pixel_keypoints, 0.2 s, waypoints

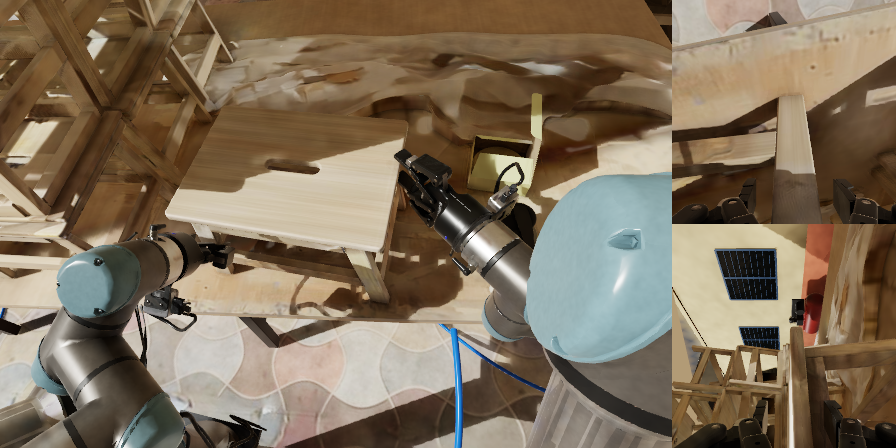R 111 -96 650, -57 -66 49, 11 53 84, 50. L -241 37 734, 9 -9 99, -97 -22 7, 65. Camera 761, -11 -53 -84

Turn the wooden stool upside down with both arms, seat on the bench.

R608473515559386518559424510 L348544528358522523397536524
